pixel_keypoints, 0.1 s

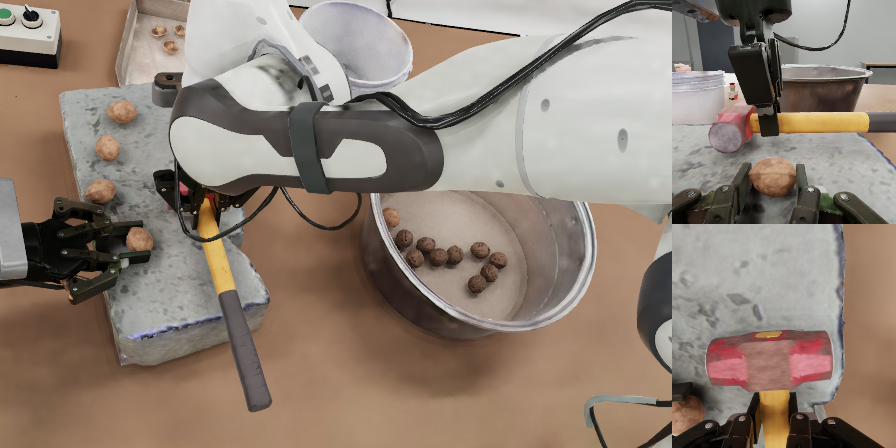R -174 -9 824, -24 60 76, 91 -12 39, 25. L -256 23 798, 85 -9 51, 34 84 -41, 40. Camera 847, 25 -50 -83

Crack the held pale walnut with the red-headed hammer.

R369394511355480522371476510 L201544506303538519301518498
